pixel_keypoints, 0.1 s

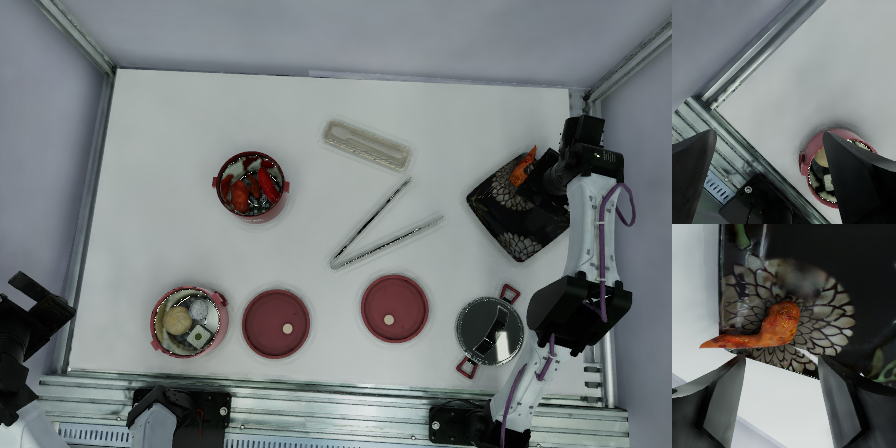R 425 -95 983, 18 11 98, -60 80 3, 62. L -490 154 737, -43 -30 85, 73 -67 14, 90. Camera 1009, 0 -21 -98

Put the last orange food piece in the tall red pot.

R706414520701407519679456518 L191701500230605500174678500
